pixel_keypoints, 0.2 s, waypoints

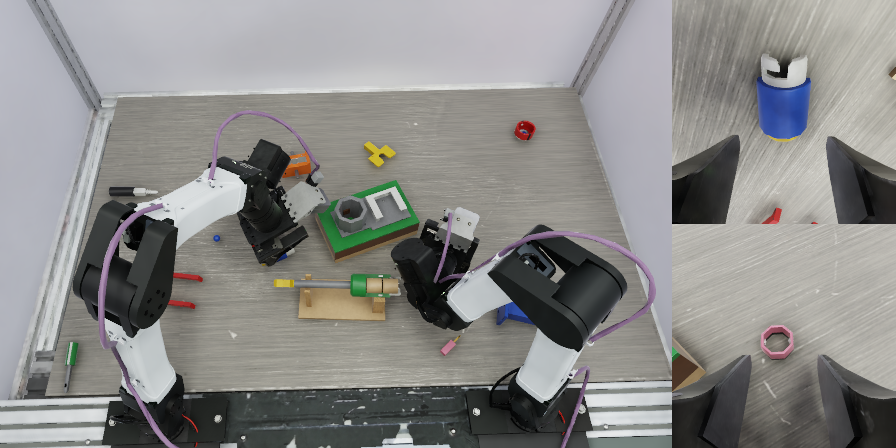R 222 33 1051, 43 -61 67, 89 40 -21, 49. L -132 41 1040, 23 38 90, 44 78 -44, 64. Camera 959, -1 -51 -86

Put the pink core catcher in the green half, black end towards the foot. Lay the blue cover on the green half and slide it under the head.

R594582513592509515627531515 L412504527443565524427515524
